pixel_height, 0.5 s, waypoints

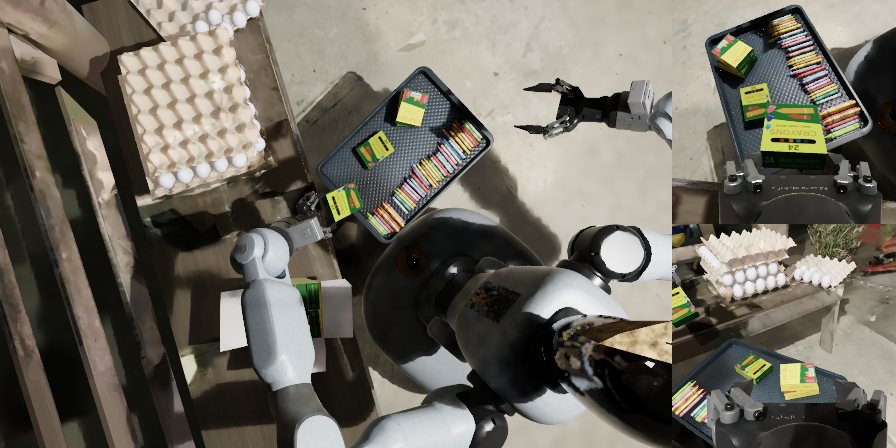R 415 997 310, -80 57 20, 25 2 97, 85. L -13 1086 94, 42 83 36, 38 19 -90, 66. Camera 1242, 0 100 5, 100 0 0

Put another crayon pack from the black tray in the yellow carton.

R521108245500500500501 L293280210475511565483
